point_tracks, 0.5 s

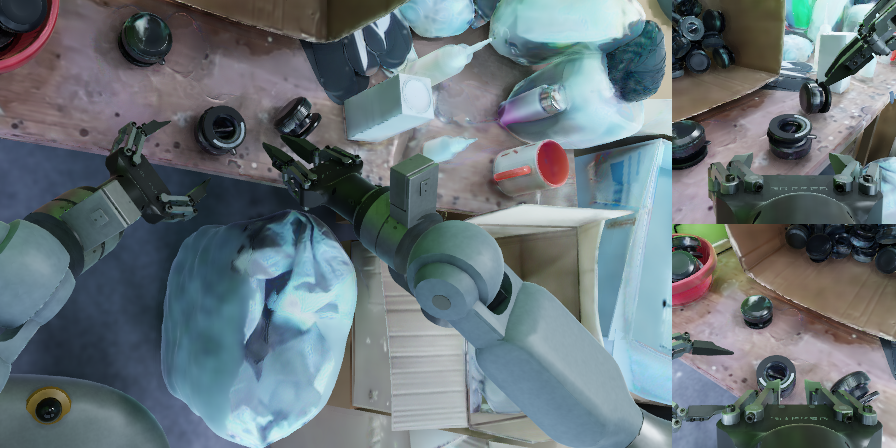R -73 -99 860, -66 -49 56, 75 -40 53, 26. L -185 -90 865, 36 -46 81, 54 81 22, 83. Camera 858, 53 -12 -84
0: (341.4, 189.0, 0.792)
1: (262.1, 150.7, 0.848)
2: (291.5, 138.1, 0.872)
10: (130.0, 192.5, 0.767)
11: (211.3, 186.3, 0.876)
12: (163.1, 117.0, 0.853)

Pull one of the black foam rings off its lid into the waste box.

0: (340.9, 189.5, 0.792)
1: (261.7, 150.9, 0.848)
2: (291.0, 138.3, 0.872)
10: (132.0, 191.0, 0.771)
11: (212.8, 185.0, 0.881)
12: (165.2, 116.2, 0.858)
